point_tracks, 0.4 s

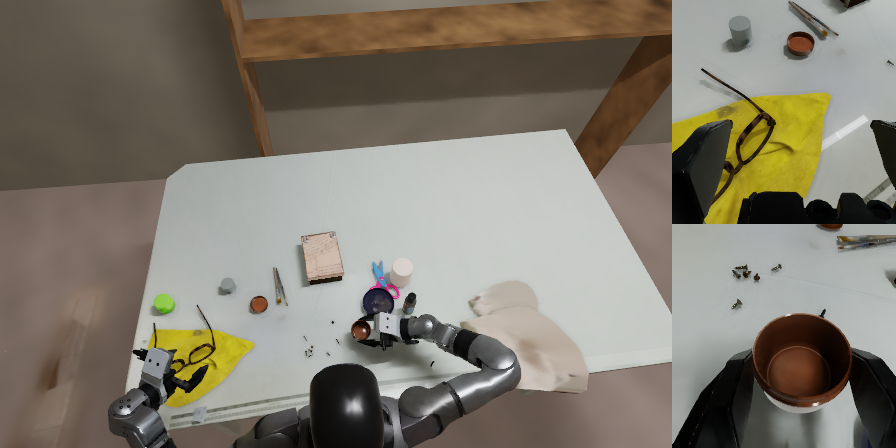R 66 271 1016, -87 16 47, 7 -90 43, 48. L -328 304 889, 38 -29 88, 91 31 -29, 81. Camera 1050, -2 -56 -83
0: (406.8, 328.6, 0.959)
1: (361.5, 344.4, 1.001)
2: (362.5, 317.1, 1.031)
10: (145.7, 396.5, 0.783)
11: (207.1, 369.9, 0.874)
12: (170.7, 351.2, 0.903)

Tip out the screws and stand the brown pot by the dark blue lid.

0: (417.7, 337.1, 0.963)
1: (371.5, 350.2, 1.003)
2: (373.3, 328.0, 1.035)
10: (145.7, 396.5, 0.783)
11: (207.2, 369.8, 0.874)
12: (170.7, 351.1, 0.903)
